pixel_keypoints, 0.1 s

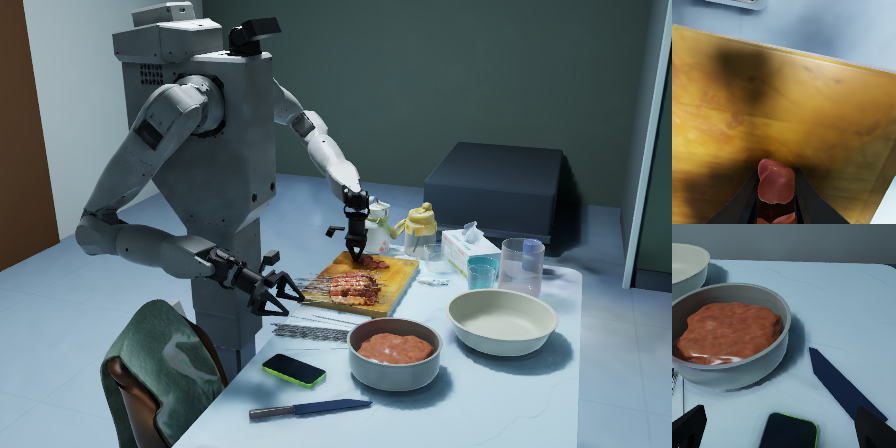R -105 194 1587, 88 43 -20, -36 30 -88, 89. L 69 115 2248, -1 94 35, 20 -34 92, 21. Camera 915, 0 -94 -34

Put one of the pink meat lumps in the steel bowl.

R414587501466607501447635501 L521493497521540496519546500
